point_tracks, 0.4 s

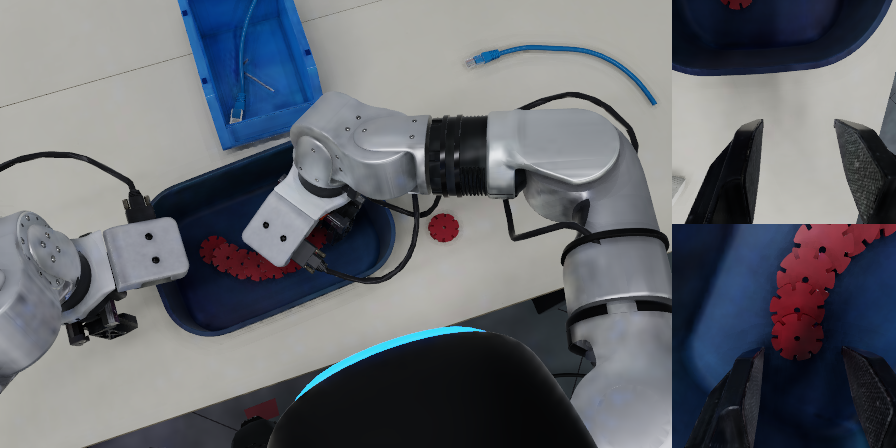R -23 0 696, -11 43 90, -79 -58 18, 45. L -194 70 599, 12 26 96, 34 90 -29, 41. Camera 693, 0 -30 -96
0: (325.5, 166.4, 0.589)
1: (338.5, 241.9, 0.690)
2: (290.3, 206.3, 0.702)
10: (51.4, 277.4, 0.484)
11: (130.4, 333.1, 0.590)
12: (114.0, 270.6, 0.608)

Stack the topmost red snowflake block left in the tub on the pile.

0: (322.4, 171.9, 0.593)
1: (336.9, 247.2, 0.694)
2: (288.0, 212.5, 0.706)
10: (51.5, 277.2, 0.484)
11: (130.3, 332.6, 0.590)
12: (113.9, 270.8, 0.608)
